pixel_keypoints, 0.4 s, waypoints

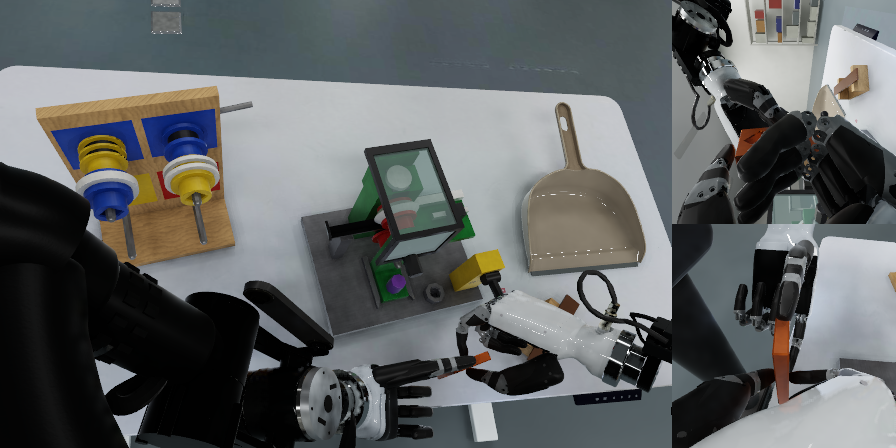R 153 168 598, -83 48 28, -37 -86 35, 9, tips -33 104 193, -38 142 212, -44 110 161, -64 116 153, -85 122 146. L 134 171 587, 89 -33 32, -18 40 90, 90, tips 37 83 190, 38 201 199, 46 120 151, 68 124 144, 89 128 137. Camera 762, 18 -40 -90

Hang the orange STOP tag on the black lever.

R722647500631721503624697497t500500500i500500500 L513795492586733497622714488t500500500i500499500
